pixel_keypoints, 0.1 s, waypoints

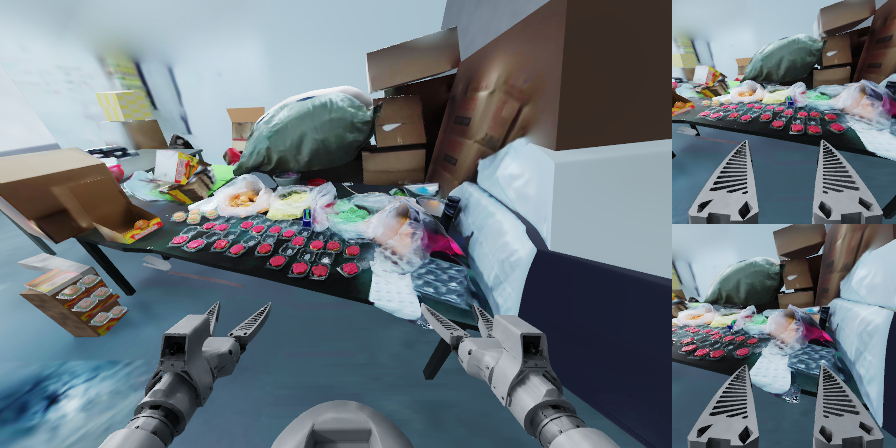R 288 215 491, 1 -19 98, 100 1 -1, 119. L -235 212 490, 0 -21 98, 100 2 0, 119. Base. Camera 657, 0 -84 -54

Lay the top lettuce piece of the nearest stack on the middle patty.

L379683500434625500382624500 B513507498
